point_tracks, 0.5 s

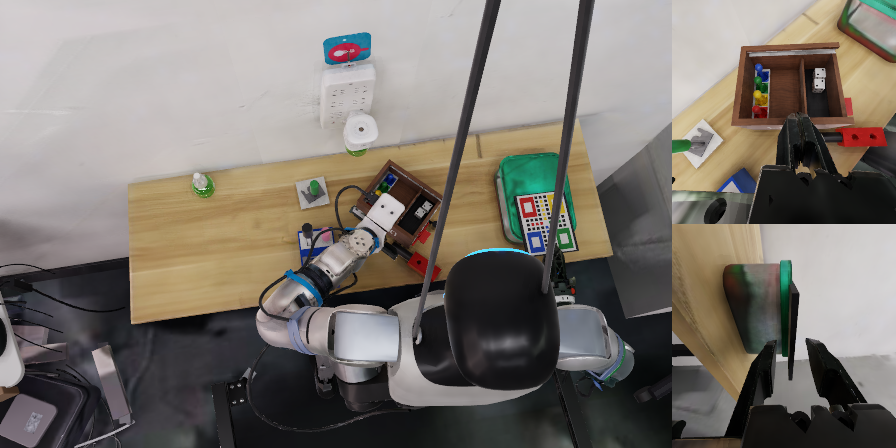R 424 55 1182, -2 -96 29, 2 -29 -96, 29. L 102 -8 1180, 46 -36 81, 78 61 -17, 0. Camera 1220, 0 -27 -96
0: (559.4, 313.2, 1.147)
1: (547.0, 255.3, 1.206)
2: (556.1, 249.0, 1.159)
10: (362.5, 243.5, 1.082)
11: (392.1, 223.0, 1.178)
12: (384.1, 216.8, 1.181)

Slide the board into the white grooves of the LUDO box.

0: (561.2, 312.1, 1.140)
1: (550.9, 252.0, 1.183)
2: (554.6, 249.5, 1.164)
10: (361.6, 245.7, 1.084)
11: (390.9, 226.6, 1.182)
12: (382.9, 220.4, 1.185)
